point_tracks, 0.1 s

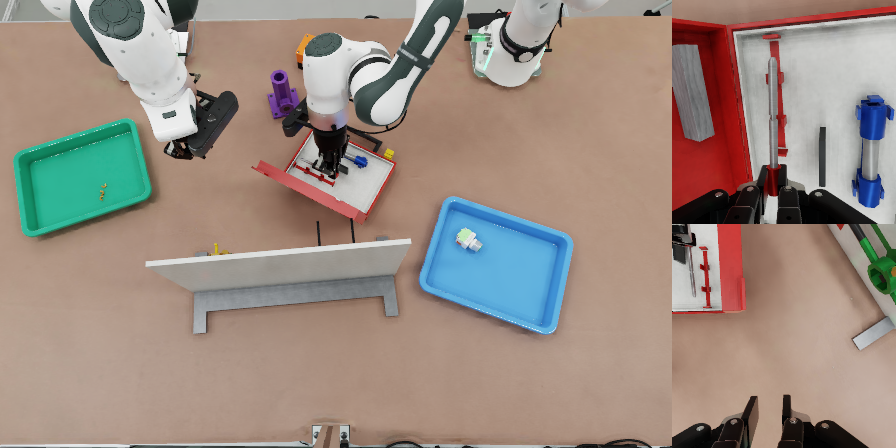R -274 -156 873, 2 33 94, -48 83 -28, 25. L -6 -128 1063, 5 56 83, 53 -72 45, 12. Camera 1043, -1 -33 -94
0: (182.0, 115.1, 0.760)
1: (209.2, 140.0, 0.880)
2: (197.0, 157.0, 0.867)
10: (330.4, 138.0, 0.964)
11: (336.8, 168.6, 1.070)
12: (330.0, 177.0, 1.056)

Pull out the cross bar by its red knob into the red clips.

0: (183.5, 117.2, 0.761)
1: (210.1, 141.7, 0.881)
2: (197.7, 158.8, 0.868)
10: (327.4, 141.2, 0.971)
11: (332.1, 172.7, 1.075)
12: (328.1, 178.1, 1.066)
